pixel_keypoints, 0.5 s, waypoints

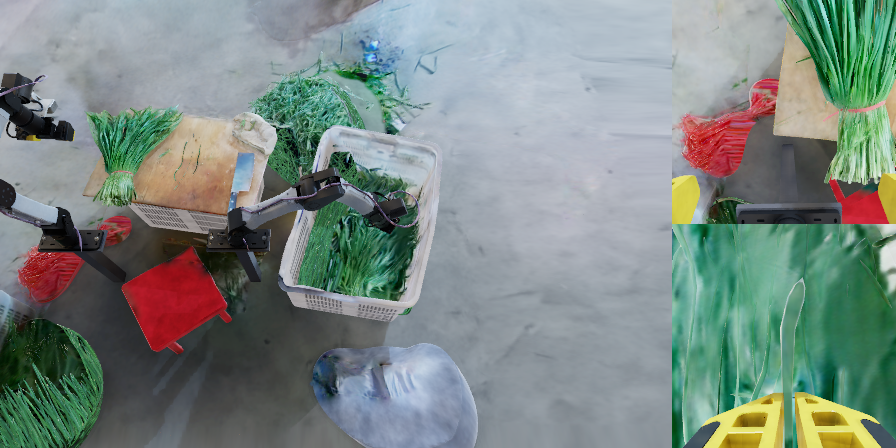R 196 2 1655, 30 19 94, 81 48 -35, 5. L -887 -271 1350, 0 23 97, 100 1 0, 93. Camera 1333, 0 -46 -89

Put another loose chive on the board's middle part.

R547486480555493479557495481 L193345500239372500201371500
